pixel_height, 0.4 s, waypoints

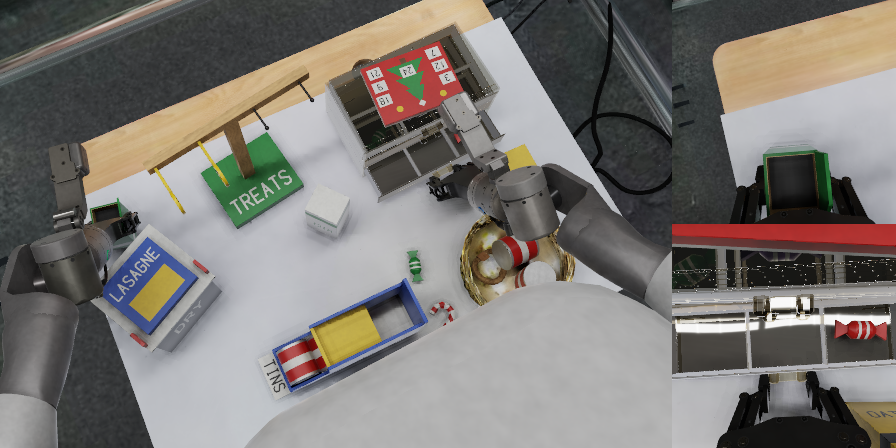R 175 992 355, -23 86 45, 89 0 46, 35. L -339 961 270, -13 87 47, 97 1 25, 47. Camera 1012, 0 96 27, 100 0 0

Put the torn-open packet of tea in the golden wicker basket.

R450182019500500500465 L111223050500500500455
